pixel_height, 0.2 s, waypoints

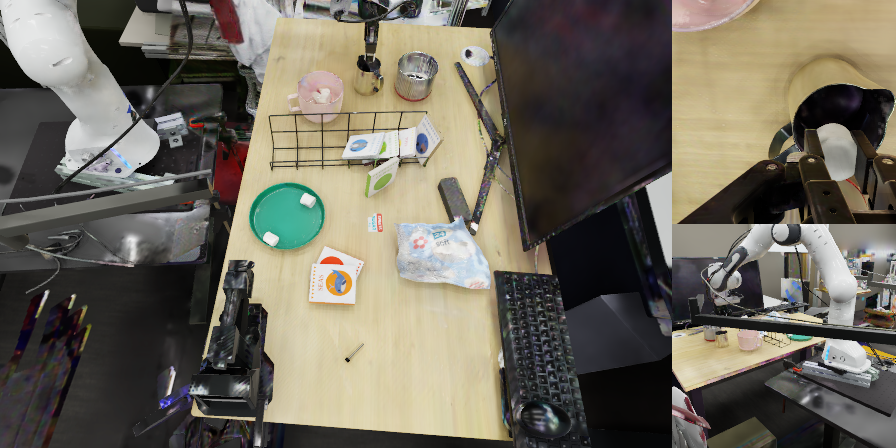R 97 699 880, 1 100 -1, 5 1 100, 23. Camera 822, 1 89 46, 100 -1 0

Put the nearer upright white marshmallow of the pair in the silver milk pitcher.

R369054117501501502501
